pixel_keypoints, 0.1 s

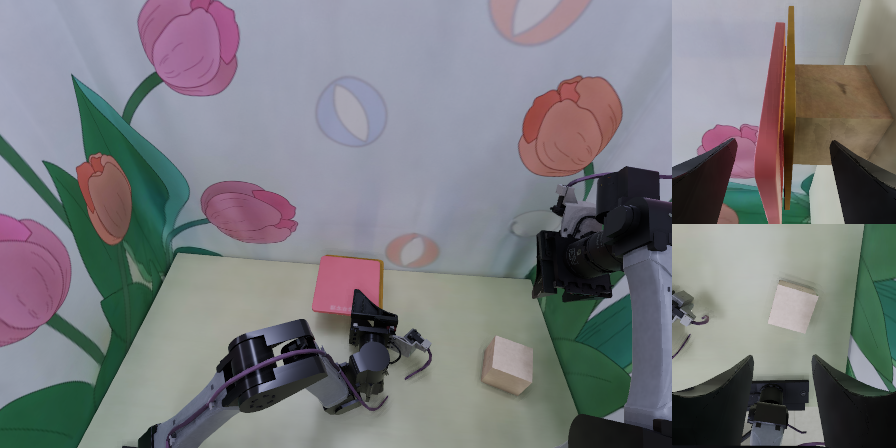R 376 119 609, 3 33 94, 99 10 -6, 49. L 55 191 836, 12 -70 70, -1 71 71, 78. Camera 815, 1 -71 -71

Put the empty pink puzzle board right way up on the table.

R760583500691597500735604500 L519698486522641491524606484
